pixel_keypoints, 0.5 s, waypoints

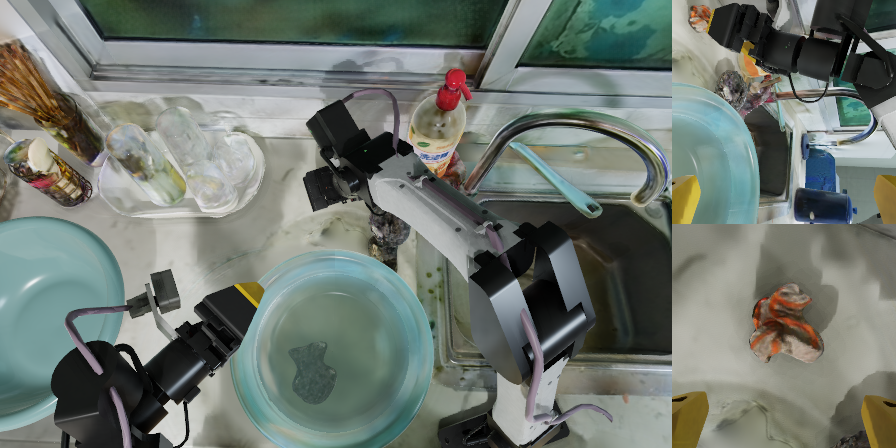R 13 -70 769, -12 0 99, 94 -31 11, 82. L -109 98 534, 62 -59 51, 30 -41 -86, 89. Camera 768, 0 -36 -93

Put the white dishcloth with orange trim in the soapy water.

R515424498478446498529422498 L331738516399605443418633474
